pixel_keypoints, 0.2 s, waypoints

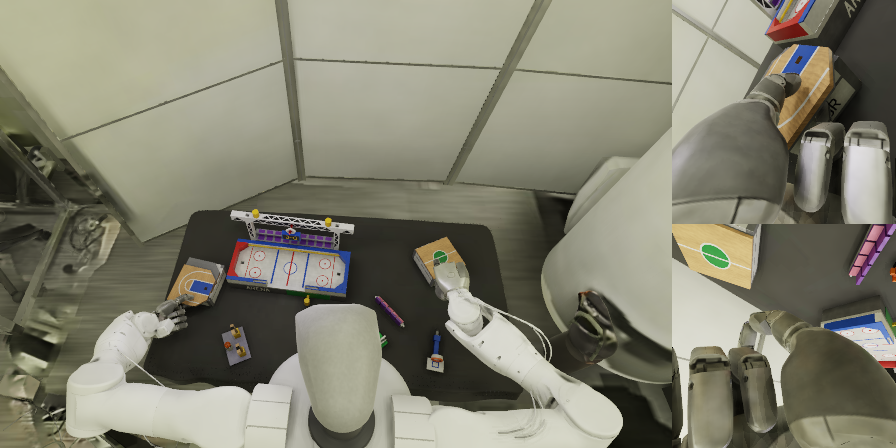R 313 152 1221, 7 5 100, -15 99 -4, 0, tips -41 -88 188, -40 -90 189, -28 -73 99, -8 -77 94, 10 -84 84. L -471 252 1311, 78 -39 48, -16 62 77, 26, tips -49 75 194, -47 109 192, -28 77 99, -7 79 94, 11 85 83. Camera 1320, 2 -54 -84

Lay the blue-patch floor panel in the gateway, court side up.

R609579500602569500601579500t500500500i500500500r500500500 L321642500358618497357610503i500500500r500500500
